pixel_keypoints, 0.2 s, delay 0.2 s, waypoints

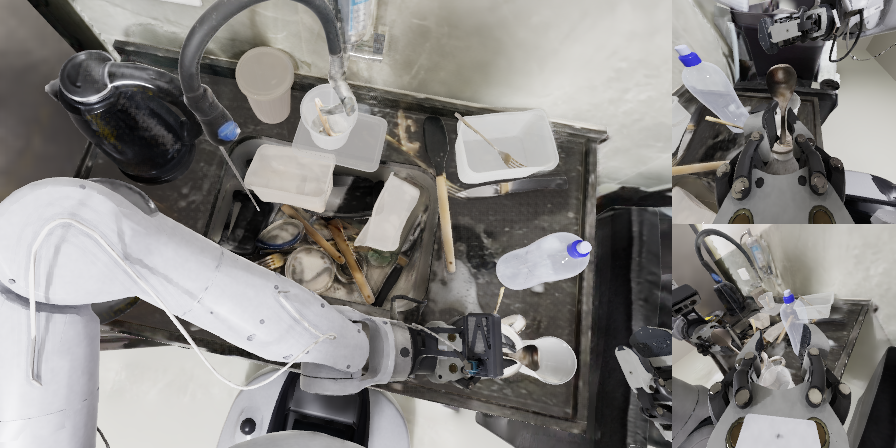R 386 152 506, -46 -85 25, 85 -34 40, 50. L 235 181 548, 98 8 18, -3 96 -26, 9. Camera 859, 0 -26 -96

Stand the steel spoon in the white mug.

R858813500784695502812659498 L584690539663704542661683538
